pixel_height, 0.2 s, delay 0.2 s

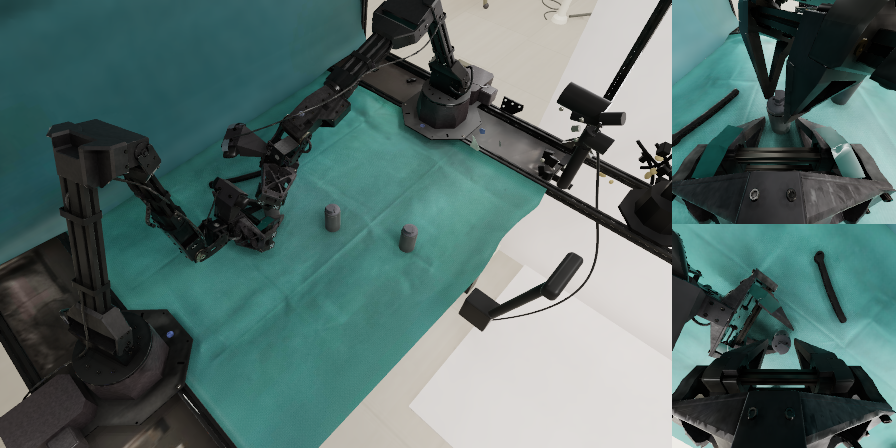R -149 713 612, -37 93 4, 11 0 99, 45. L -151 755 609, 60 35 72, 76 0 -64, 51. Camera 775, 0 80 60, 100 0 0

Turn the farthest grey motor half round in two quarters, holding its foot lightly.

R268198062500500500499 L270212018500500500495
